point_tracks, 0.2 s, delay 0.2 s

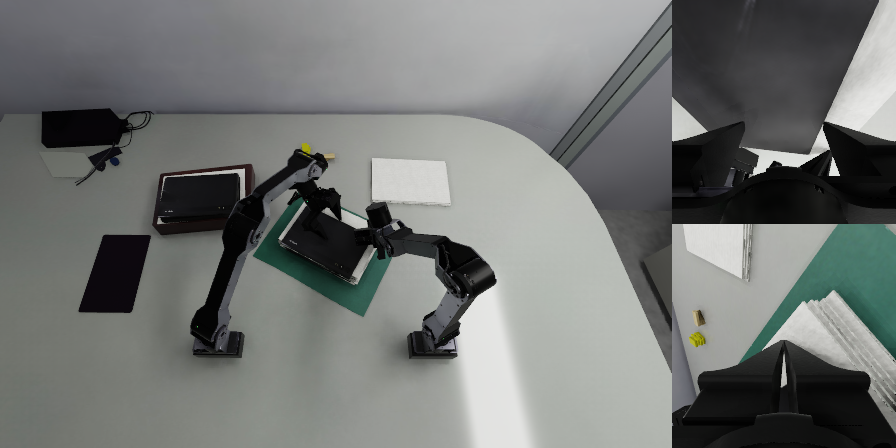R 111 8 1097, -14 -17 98, 14 97 19, 0. L -12 10 1083, 46 73 51, 48 -68 55, 85. Camera 1028, 1 -50 -86
0: (381.8, 234.1, 0.980)
1: (371.1, 223.5, 1.095)
2: (371.8, 229.7, 1.099)
10: (313.2, 197.5, 1.021)
11: (340.2, 215.9, 1.111)
12: (323.8, 239.2, 1.054)

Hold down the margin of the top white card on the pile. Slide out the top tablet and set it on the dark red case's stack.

0: (381.8, 234.2, 0.981)
1: (371.6, 224.5, 1.097)
2: (372.4, 230.7, 1.100)
10: (309.0, 203.2, 1.012)
11: (336.1, 222.1, 1.102)
12: (319.1, 245.6, 1.041)
